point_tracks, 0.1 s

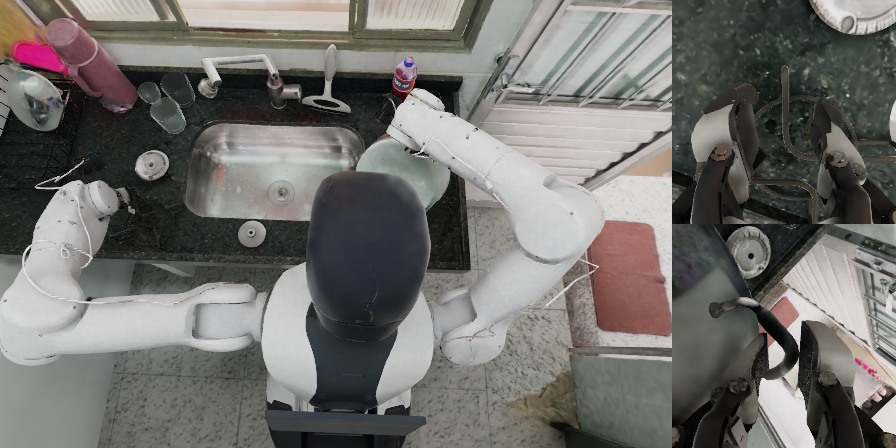R 246 -247 951, 35 -18 92, 47 -81 -34, 20. L -591 -80 1051, -19 -16 97, 92 -37 12, 34. Camera 1074, 0 -29 -96
0: (425.8, 124.5, 0.841)
1: (427.6, 134.5, 0.958)
2: (436.5, 120.3, 0.944)
10: (109.6, 199.5, 0.935)
11: (136.1, 192.2, 1.054)
12: (117.3, 199.1, 1.048)

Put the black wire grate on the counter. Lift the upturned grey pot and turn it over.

0: (417.2, 126.1, 0.827)
1: (422.2, 125.1, 0.938)
2: (425.5, 117.4, 0.929)
10: (109.6, 199.5, 0.935)
11: (136.2, 192.1, 1.054)
12: (117.2, 199.1, 1.048)
